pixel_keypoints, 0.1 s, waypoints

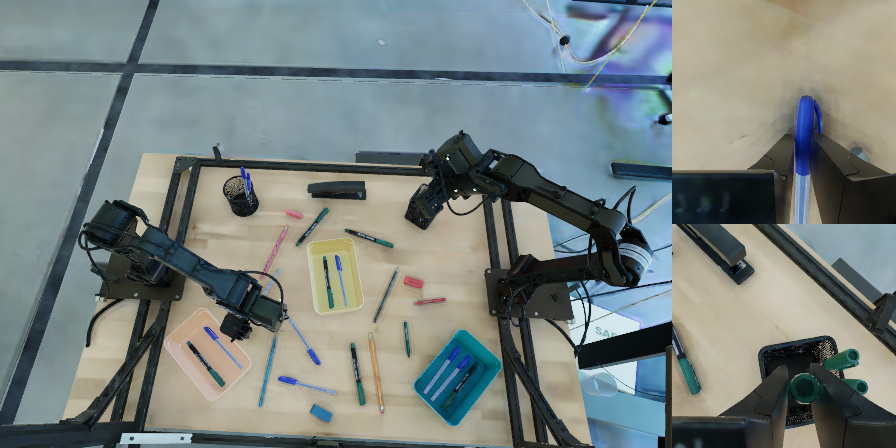R 243 -93 982, -30 -4 95, 75 -62 22, 11. L -208 214 1030, 2 30 95, -88 -44 16, 7. Camera 1039, 1 -42 -91

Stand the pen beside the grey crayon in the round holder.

R623448519591456518597449516 L407611481415617483422623484
